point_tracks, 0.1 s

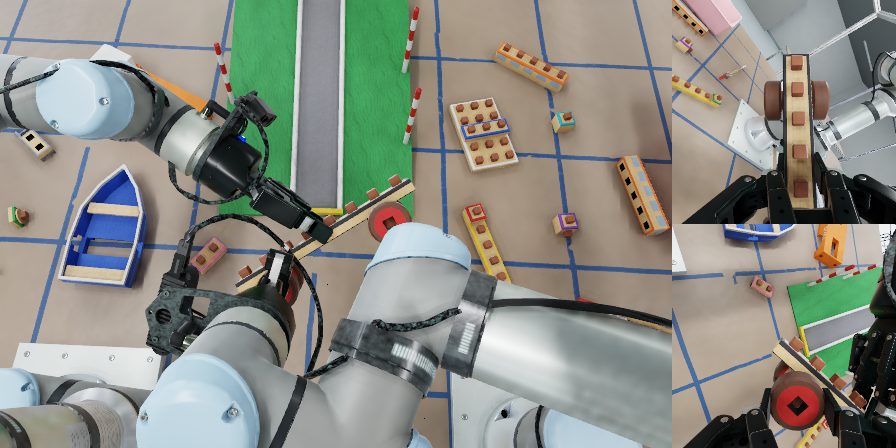R -72 82 622, 4 -15 99, 28 -95 -16, 52. L -17 8 641, 82 56 4, -5 15 -99, 32. Camera 900, 1 -39 -92
0: (257.9, 324.0, 0.503)
1: (269.4, 317.2, 0.627)
2: (285.1, 263.0, 0.616)
10: (243.6, 176.7, 0.636)
11: (321.0, 233.9, 0.615)
12: (324.1, 227.4, 0.666)

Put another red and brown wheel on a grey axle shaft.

0: (257.9, 323.7, 0.503)
1: (273.1, 304.3, 0.625)
2: (281.2, 276.0, 0.619)
10: (243.6, 176.8, 0.635)
11: (322.0, 231.9, 0.631)
12: (323.1, 229.4, 0.651)
